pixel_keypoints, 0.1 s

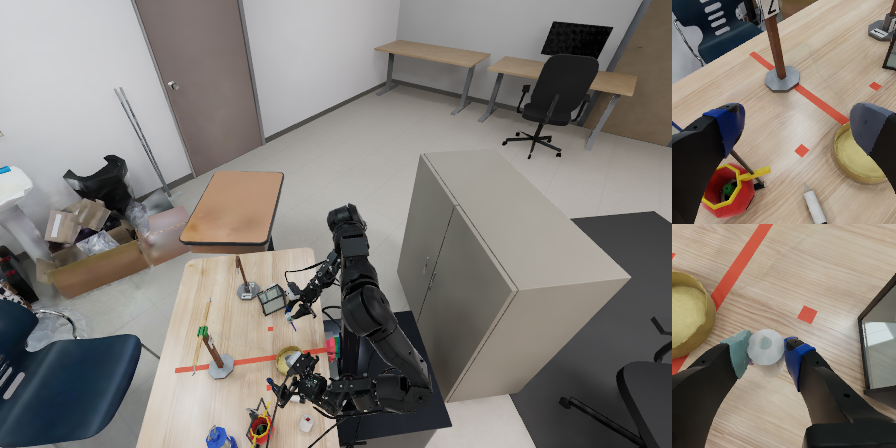R -178 344 1165, -69 72 4, -54 -55 63, 24. L -167 418 900, -83 -12 54, 53 -45 72, 71. Camera 1116, 0 -75 -66

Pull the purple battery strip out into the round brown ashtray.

R470602474450645467446636459 L477724560458685555442709582
